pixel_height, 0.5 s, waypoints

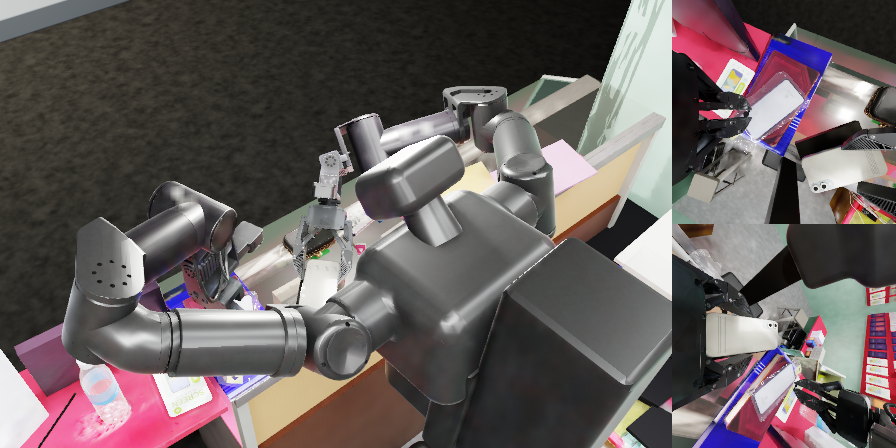R -34 1069 812, -11 64 -76, -99 0 15, 74. L -214 1060 677, 0 100 -1, 87 0 -48, 13. Camera 1153, 0 74 67, 100 0 0

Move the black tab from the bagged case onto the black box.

R320277098500499501488 L227331102501500500490
